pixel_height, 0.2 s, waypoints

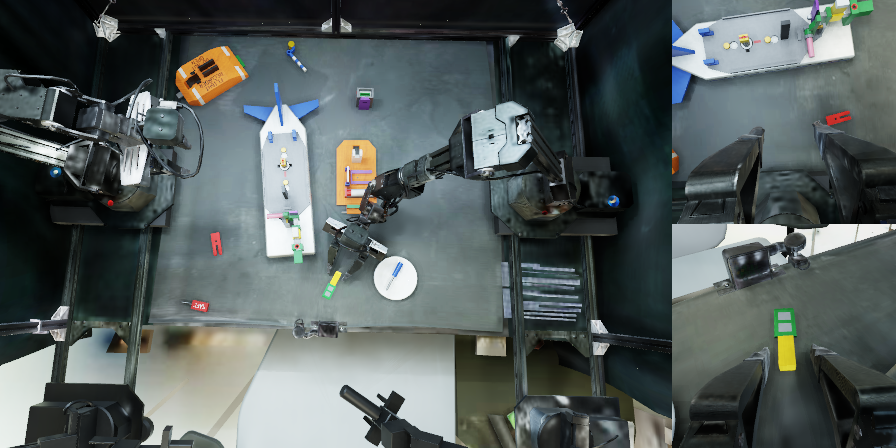R 3 950 58, -44 37 -82, -88 0 47, 32. L -275 706 249, 48 88 -1, -3 0 -100, 38. Camera 963, 0 98 18, 100 0 0

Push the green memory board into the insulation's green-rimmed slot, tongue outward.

R338273009501499499468 L184158258500500500501
